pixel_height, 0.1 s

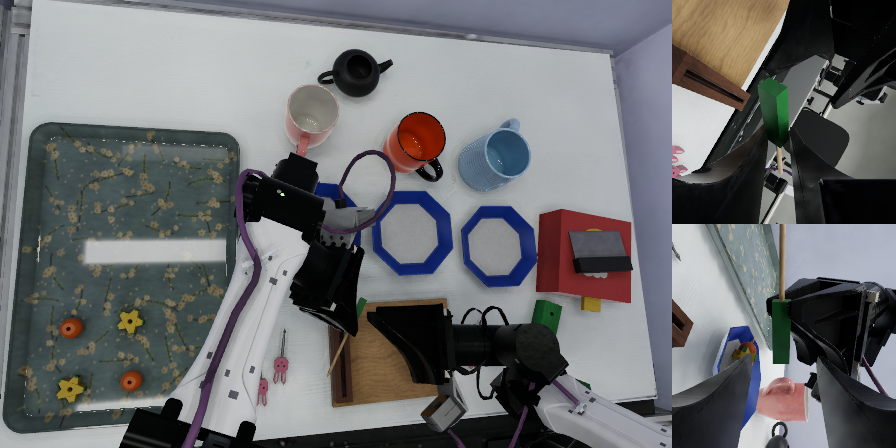R 189 583 -39, -100 8 3, -7 -98 19, 47. L 143 583 -44, 75 51 -42, 50 -85 -13, 16. Camera 708, 21 97 15, 98 -21 0

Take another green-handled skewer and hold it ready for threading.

R370315122498503500501 L349322125500500500484
